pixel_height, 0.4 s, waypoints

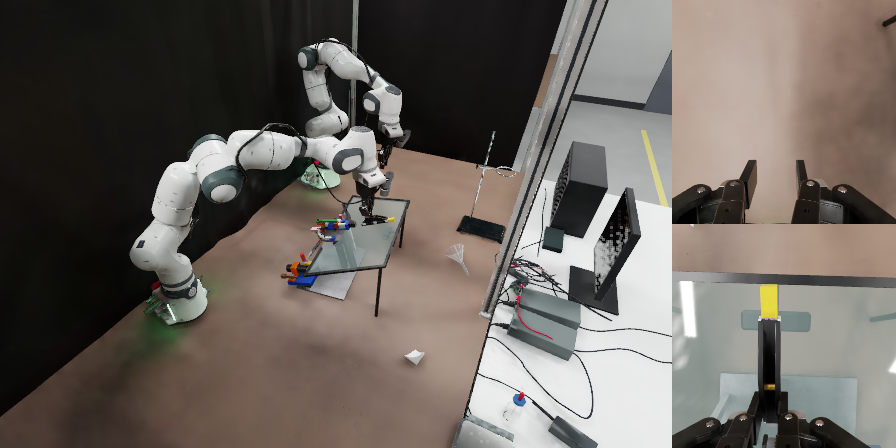R 123 836 1168, 11 99 -3, -31 1 -95, 16. L 224 840 1602, -4 100 3, -45 1 -89, 36. Camera 1122, 0 60 80, 100 0 0

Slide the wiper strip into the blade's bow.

R369222264502501512484 L384164282500500500499
